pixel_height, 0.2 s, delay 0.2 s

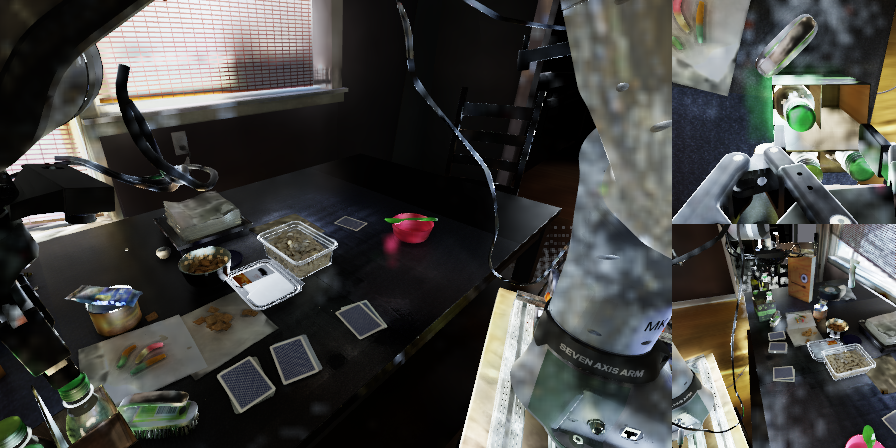R -285 281 243, 8 99 7, 77 -2 -64, 57. Camera 493, 0 46 89, 100 0 0

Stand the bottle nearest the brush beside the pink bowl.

R055354213505502498499
